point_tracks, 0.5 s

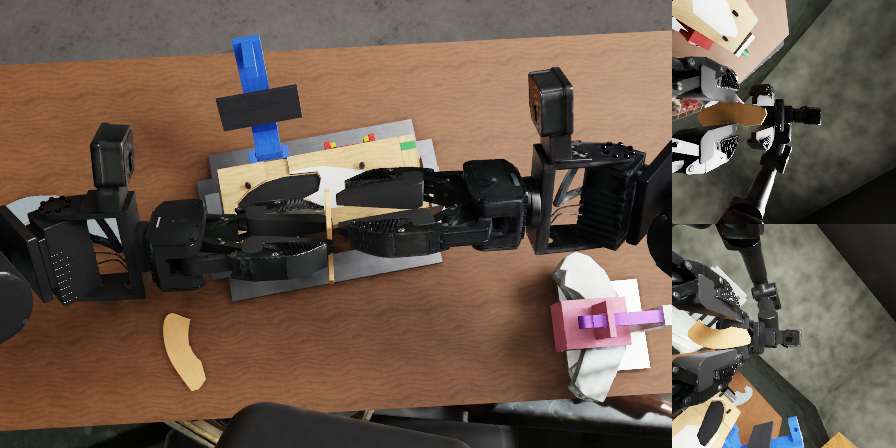R 11 -11 779, -100 6 -2, -5 -55 84, 41. L -14 11 800, 100 -6 1, 4 53 -85, 29. Camera 1266, 0 -20 -98
0: (474.7, 205.3, 0.781)
1: (349.7, 230.8, 0.753)
2: (345.8, 196.0, 0.805)
10: (196.7, 243.4, 0.798)
11: (321.8, 249.3, 0.779)
12: (320.4, 222.0, 0.820)

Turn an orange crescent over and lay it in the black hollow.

0: (553.5, 185.0, 0.727)
1: (422.4, 214.0, 0.696)
2: (412.3, 173.3, 0.753)
10: (196.8, 243.5, 0.799)
11: (321.6, 246.9, 0.783)
12: (320.5, 224.3, 0.817)
